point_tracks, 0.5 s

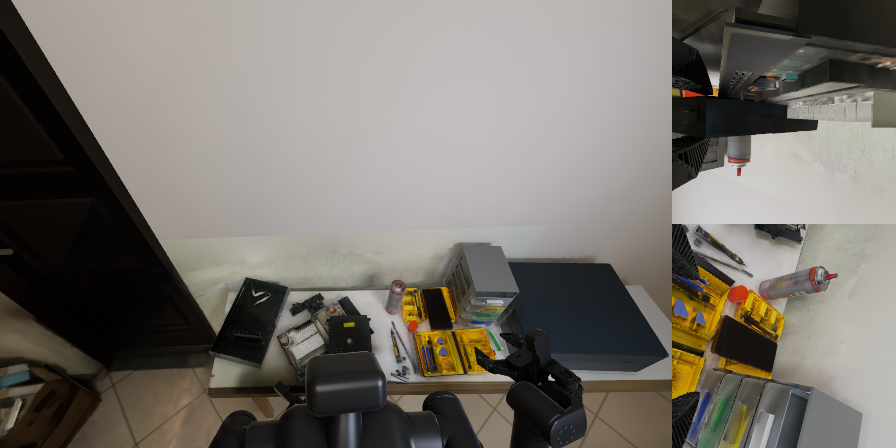R 445 348 969, -34 -16 93, 91 -30 29, 95. L 20 447 1074, 54 -61 58, 1 -68 -73, 35. Camera 1156, 0 -67 -74
0: (517.3, 361.0, 0.858)
1: (467.9, 346.7, 0.953)
2: (497.4, 331.5, 0.986)
10: (321.6, 389.6, 1.005)
11: (342.2, 354.0, 1.054)
12: (341.8, 360.3, 1.095)

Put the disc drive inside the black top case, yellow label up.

10: (321.7, 389.5, 1.005)
11: (342.4, 355.8, 1.064)
12: (342.3, 357.9, 1.079)
